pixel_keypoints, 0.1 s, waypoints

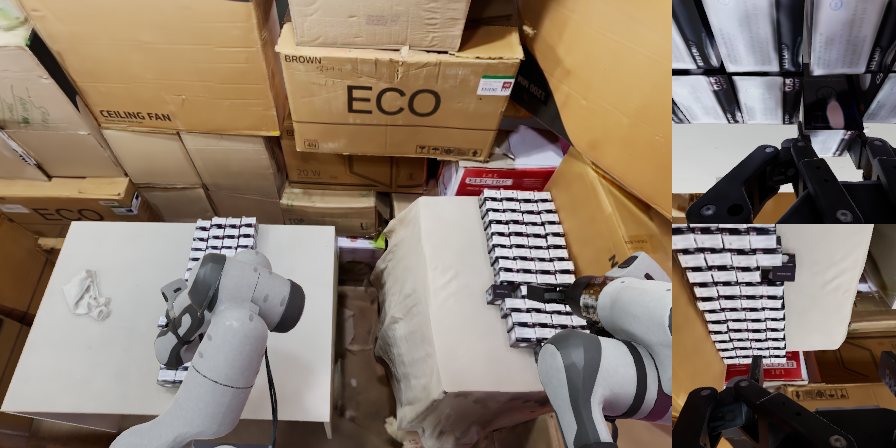R 419 125 839, 2 3 100, -100 -3 2, 88. L -517 302 1348, -57 37 74, -7 87 -49, 32. Camera 1381, 0 -49 -87

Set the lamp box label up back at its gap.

L342634499331657504335638500
